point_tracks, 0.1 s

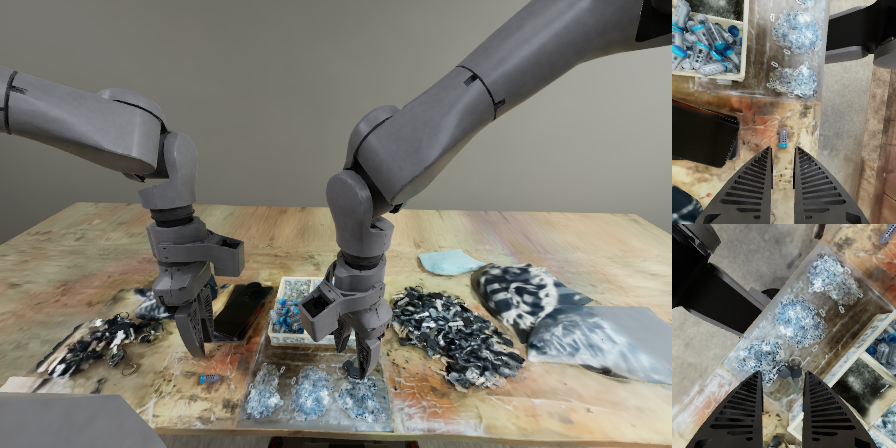R 31 249 501, -1 85 53, -61 -43 66, 55. L -246 220 502, 1 94 34, 4 34 -94, 28. Base. Camera 552, 0 -84 -54
0: (356.2, 315.2, 0.438)
1: (366.7, 374.7, 0.476)
2: (340.1, 344.0, 0.526)
10: (190.6, 286.9, 0.461)
11: (197.0, 353.0, 0.479)
12: (208.1, 333.5, 0.524)
base: (0.000, 0.000, 0.000)

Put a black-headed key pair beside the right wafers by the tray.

0: (356.9, 307.7, 0.423)
1: (367.7, 369.7, 0.462)
2: (340.3, 338.7, 0.512)
10: (190.6, 286.9, 0.461)
11: (196.9, 353.4, 0.478)
12: (208.4, 333.1, 0.525)
